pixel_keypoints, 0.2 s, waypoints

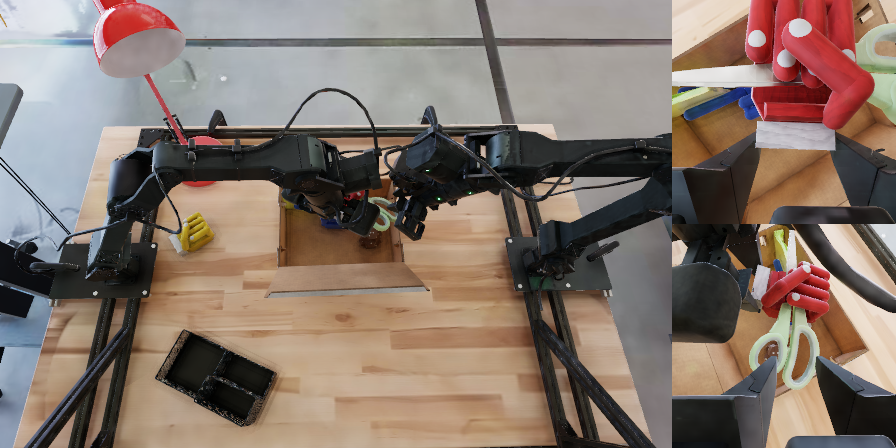R 116 -44 733, -52 16 84, 40 -83 40, 29. L 1 -20 783, 19 26 95, 87 41 -29, 48. Camera 834, 1 -40 -92

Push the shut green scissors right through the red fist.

R609444496558479498566453495 L488458501506490509496482493
